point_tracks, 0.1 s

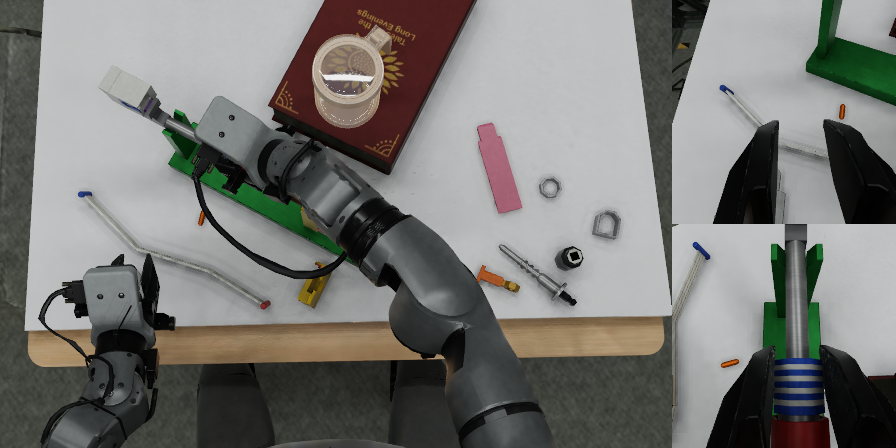R -127 -84 865, -64 -20 74, 46 -87 16, 25. L -223 43 840, -6 -74 67, 100 -2 6, 25. Camera 952, 0 -18 -98
0: (286.7, 165.2, 0.776)
1: (214.6, 166.8, 0.861)
2: (233.9, 133.1, 0.868)
10: (120.0, 356.1, 0.760)
11: (155.2, 262.6, 0.842)
12: (113.6, 263.6, 0.839)

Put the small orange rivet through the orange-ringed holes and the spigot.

0: (285.6, 165.4, 0.775)
1: (218.3, 157.1, 0.862)
2: (226.8, 142.1, 0.865)
10: (135.2, 339.3, 0.784)
11: (177.2, 258.9, 0.874)
12: (137.5, 256.4, 0.873)
